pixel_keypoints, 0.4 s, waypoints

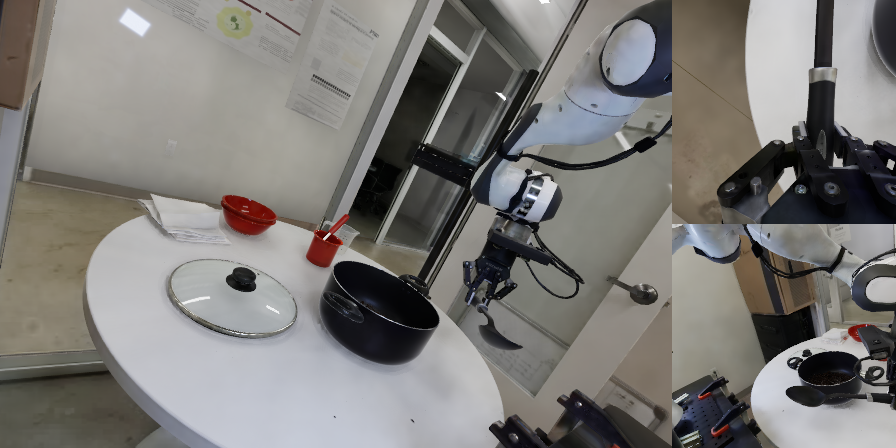R 338 195 848, -43 90 -1, -89 -42 16, 28. Camera 369, 40 -88 -24

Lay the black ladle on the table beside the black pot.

R651586523633652529625647525
